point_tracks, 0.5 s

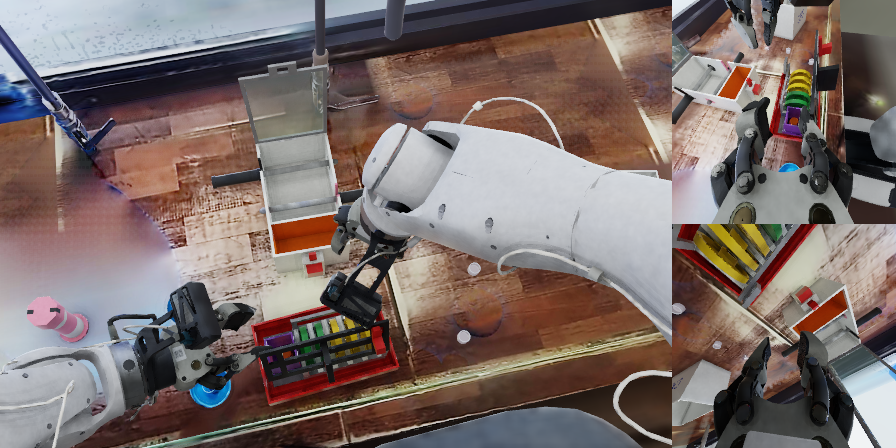R 31 31 807, -21 33 92, -87 -49 -3, 37. L -104 141 753, 84 -21 50, 42 84 -34, 37. Camera 898, 0 -38 -92
0: (384.0, 217.1, 0.696)
1: (376.8, 256.5, 0.808)
2: (340.7, 236.3, 0.806)
10: (163.1, 364.6, 0.693)
11: (263.6, 354.1, 0.743)
12: (247.3, 313.9, 0.762)

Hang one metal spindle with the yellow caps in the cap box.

0: (391.1, 206.9, 0.722)
1: (377.2, 238.4, 0.838)
2: (351.7, 207.2, 0.837)
10: (168.9, 421.6, 0.664)
11: (273.2, 406.9, 0.713)
12: (255.8, 363.3, 0.733)
